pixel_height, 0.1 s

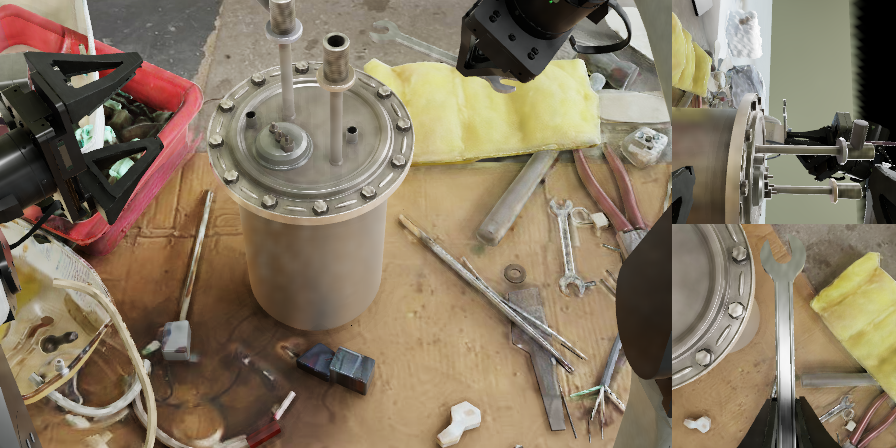R 113 498 526, -39 88 29, 56 -3 83, 9. L -160 516 487, 79 0 62, -1 -100 3, 89. Camera 784, 0 81 59, 100 0 0

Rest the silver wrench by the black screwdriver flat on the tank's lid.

R432079292497498503491 L137109268500500500501
